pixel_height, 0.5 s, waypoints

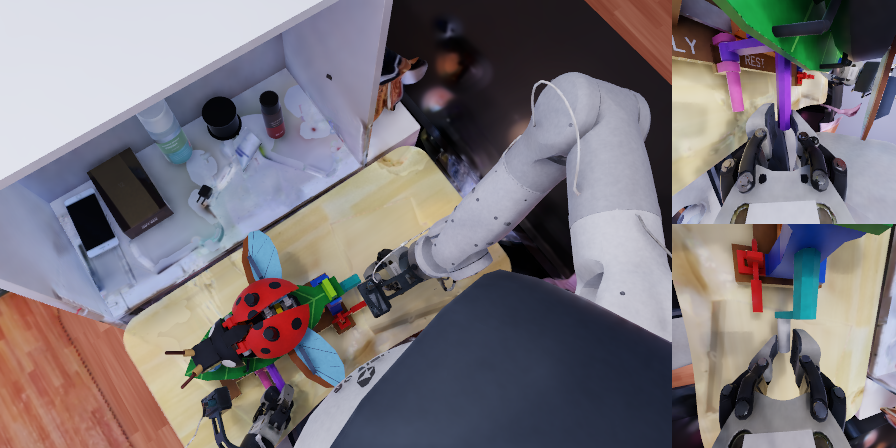R 80 1119 232, -54 84 -7, -50 -26 83, 16. L -94 1080 11, 33 53 78, 52 -79 31, 18. Camera 1150, 0 95 30, 100 0 0

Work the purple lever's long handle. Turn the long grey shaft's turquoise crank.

R375279031500500500494 L292387066498501503495
